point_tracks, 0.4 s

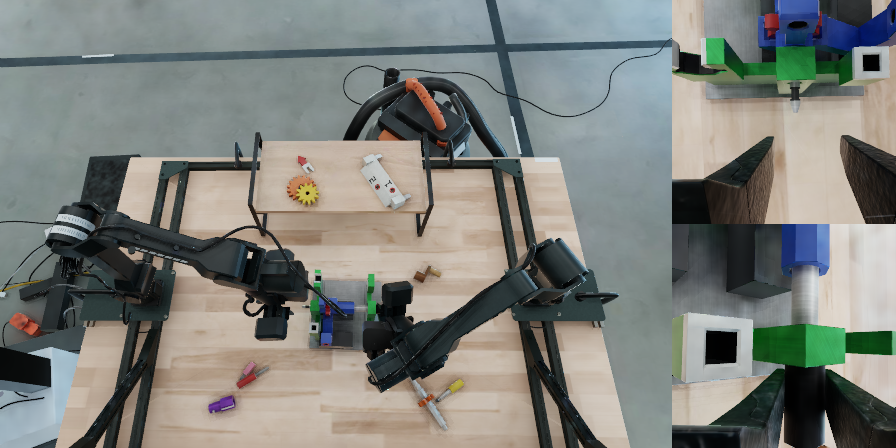R 102 191 963, -32 -26 91, 1 -96 -28, 20. L -100 173 941, 35 45 82, -4 89 -46, 36. Camera 1042, -2 -43 -90
0: (407.6, 337.2, 0.854)
1: (381.6, 318.2, 0.969)
2: (382.3, 301.9, 0.958)
10: (262.5, 285.6, 0.843)
11: (288.6, 316.5, 0.928)
12: (291.0, 291.6, 0.954)

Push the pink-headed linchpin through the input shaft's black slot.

0: (407.6, 337.2, 0.854)
1: (381.7, 315.8, 0.967)
2: (382.2, 304.3, 0.959)
10: (258.1, 286.9, 0.845)
11: (285.0, 317.3, 0.930)
12: (287.5, 291.9, 0.956)
